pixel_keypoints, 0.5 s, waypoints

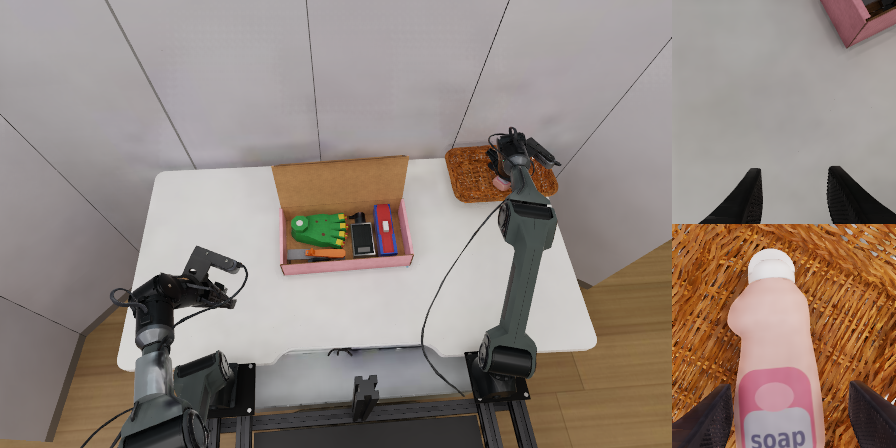R 505 -131 1200, 35 28 89, 55 71 -44, 64. L -273 147 925, 17 11 98, 93 30 -20, 35. Camera 1051, -2 -48 -88

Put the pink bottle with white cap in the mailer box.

R673409514660418514683449512 L352601500392604499368590501
